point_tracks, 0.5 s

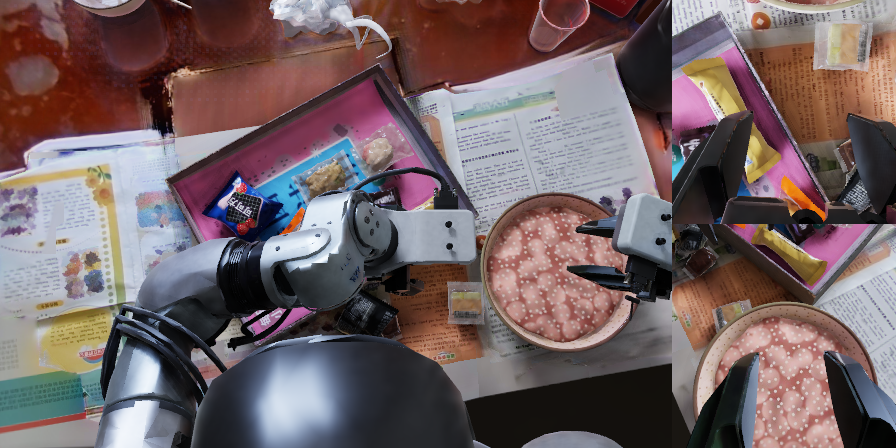R 243 25 569, -63 -5 78, 33 -92 21, 35. L 88 39 637, 49 22 84, -2 97 -24, 54. Camera 713, 0 -21 -98
0: (725.0, 262.1, 0.476)
1: (577.4, 276.2, 0.563)
2: (590.8, 224.4, 0.575)
10: (367.1, 237.3, 0.536)
11: (416.5, 293.0, 0.628)
12: (415.7, 226.3, 0.646)

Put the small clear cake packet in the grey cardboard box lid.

0: (725.0, 262.2, 0.476)
1: (577.3, 276.4, 0.563)
2: (590.9, 224.0, 0.575)
10: (395.8, 277.3, 0.532)
11: (446.4, 332.6, 0.619)
12: (451.2, 262.4, 0.636)
